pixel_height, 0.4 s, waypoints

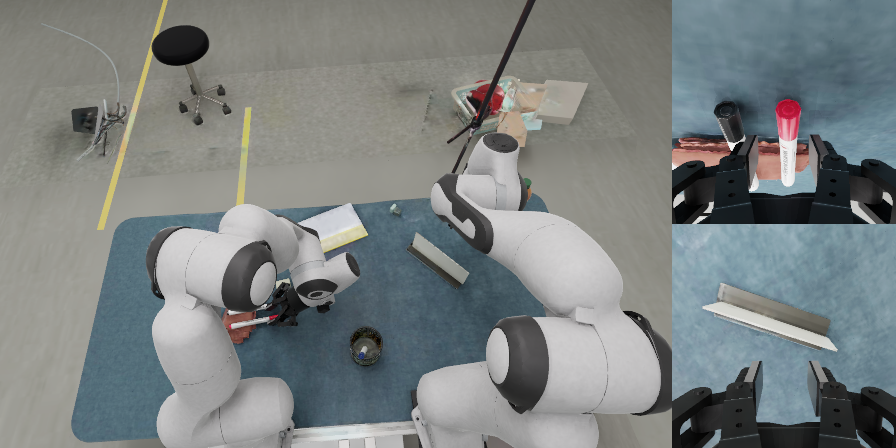R 316 938 559, 0 100 0, 91 0 -42, 32. L -214 1158 390, -73 66 -18, 24 0 -97, 37. Camera 1192, -2 85 52, 100 2 0

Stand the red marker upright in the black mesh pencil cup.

R460226255500500500501 L272317024499499498463
